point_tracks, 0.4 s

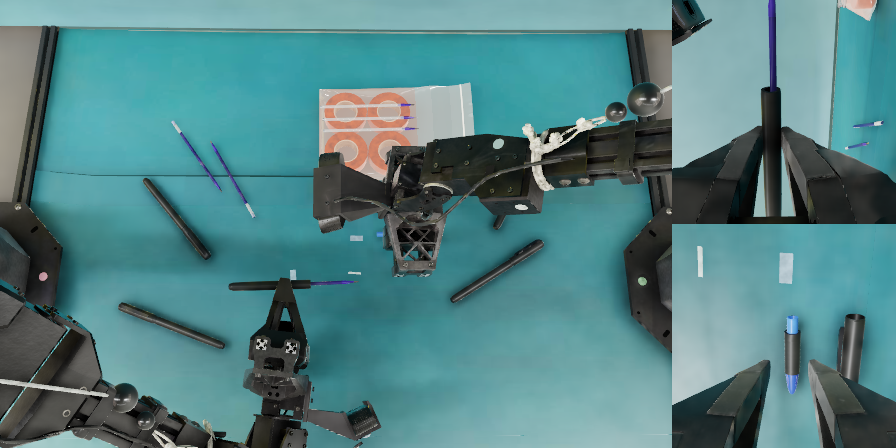R 77 7 802, -13 29 95, -3 -96 29, 20. L -54 77 708, 12 -95 28, -3 28 96, 8. Camera 801, 0 -30 -95
0: (419.8, 198.7, 0.688)
1: (396.6, 244.3, 0.796)
2: (394.6, 214.5, 0.808)
10: (272.5, 399.8, 0.674)
11: (289.0, 293.5, 0.722)
12: (288.0, 289.1, 0.695)

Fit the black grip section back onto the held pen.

0: (421.5, 198.7, 0.692)
1: (398.6, 244.2, 0.800)
2: (396.9, 214.3, 0.812)
10: (271.3, 401.0, 0.672)
11: (288.1, 293.8, 0.716)
12: (287.3, 290.6, 0.697)
